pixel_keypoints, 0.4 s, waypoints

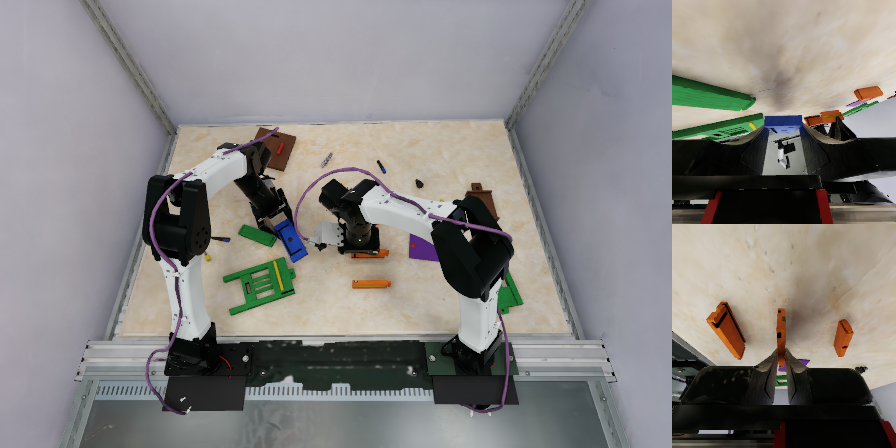R 92 71 886, 3 48 87, 0 -87 48, 10. L -137 15 923, 40 61 69, 85 -53 -3, 46. Camera 862, -3 -48 -88

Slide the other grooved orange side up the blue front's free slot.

R537510508535546510535536504 L426465500458501500442516500
